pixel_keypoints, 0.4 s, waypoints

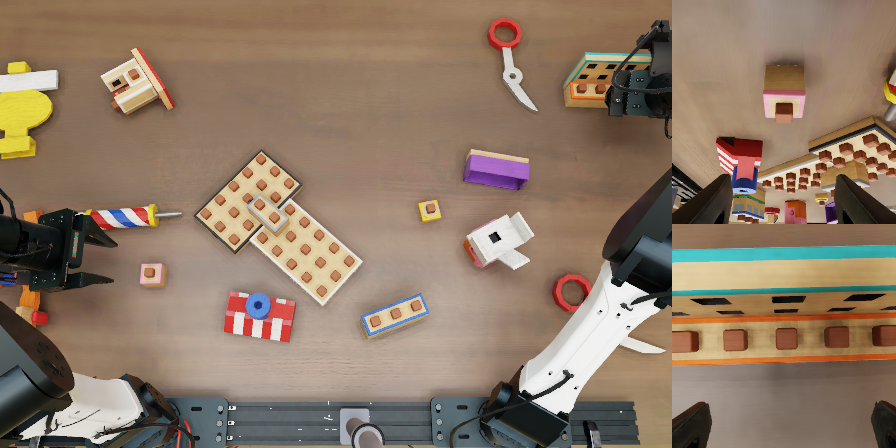R 485 -204 921, 4 -16 99, 100 6 -3, 81. L -325 54 804, 51 24 83, -2 -96 29, 51. Camera 896, 1 -29 -96

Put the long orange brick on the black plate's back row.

R841297496765297493829300497 L191529501274519501269597499
